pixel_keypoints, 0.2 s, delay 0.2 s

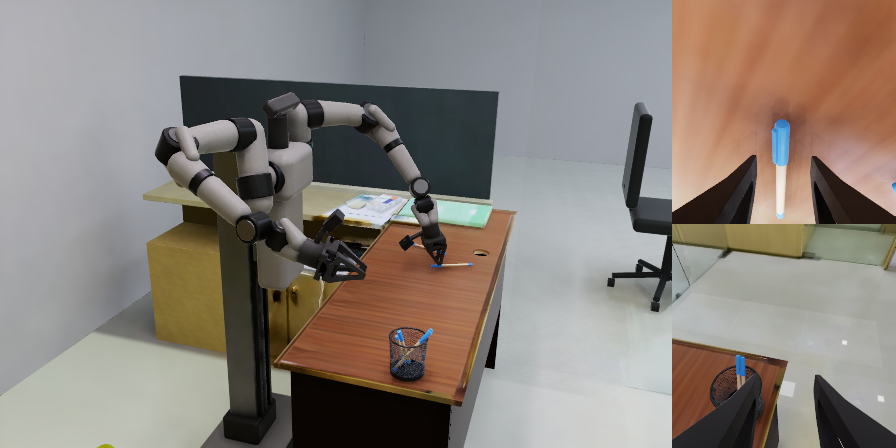R 52 100 1354, 94 34 1, -12 34 -93, 35. L 335 118 2099, 26 90 35, -11 -34 94, 34. Base. Camera 857, 0 -94 -34

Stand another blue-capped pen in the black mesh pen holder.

R472542500525563498523577502 L594507502598550505603562500 B500500500
